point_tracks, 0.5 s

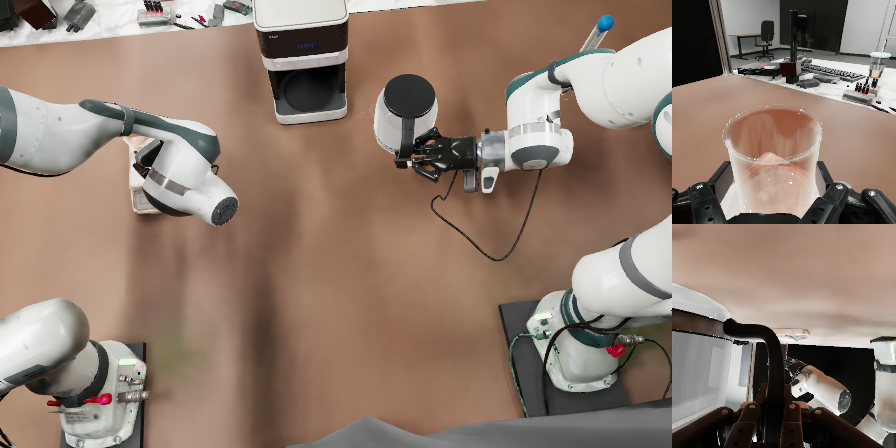R 150 -154 1107, -96 2 28, -6 95 -30, 18. L -449 -196 1169, -65 -49 58, 72 -65 25, 81. Camera 1131, -2 -38 -93
0: (454.8, 153.7, 1.074)
1: (401.3, 149.7, 1.112)
2: (401.0, 164.6, 1.101)
10: (173.7, 164.1, 1.099)
11: (168.3, 130.9, 1.181)
12: (134.5, 156.0, 1.156)

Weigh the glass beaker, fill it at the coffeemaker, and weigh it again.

0: (454.8, 153.6, 1.073)
1: (401.2, 152.8, 1.109)
2: (401.0, 160.8, 1.103)
10: (173.4, 157.7, 1.071)
11: (166.1, 125.7, 1.152)
12: (136.5, 146.9, 1.131)
